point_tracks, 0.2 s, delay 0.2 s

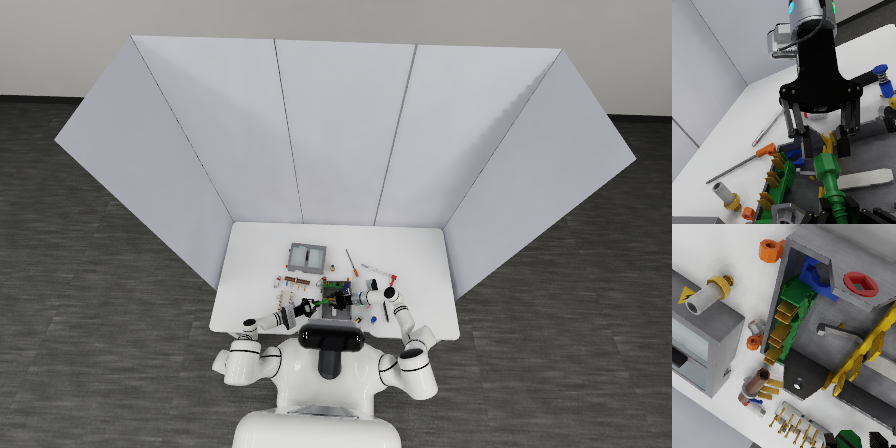R -22 361 1420, -79 21 58, 26 97 0, 33. L -92 377 1428, 80 -17 58, 23 97 -4, 16. Camera 1504, 1 -50 -87
0: (352.3, 299.3, 1.351)
1: (329.9, 295.6, 1.420)
2: (332.7, 306.4, 1.420)
10: (294.0, 312.6, 1.359)
11: (317.3, 307.7, 1.427)
12: (315.5, 300.3, 1.429)

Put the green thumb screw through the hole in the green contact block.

0: (348.1, 299.4, 1.360)
1: (326.0, 296.0, 1.429)
2: (328.7, 306.3, 1.429)
10: (294.0, 312.7, 1.359)
11: (316.9, 306.2, 1.428)
12: (315.9, 301.9, 1.428)
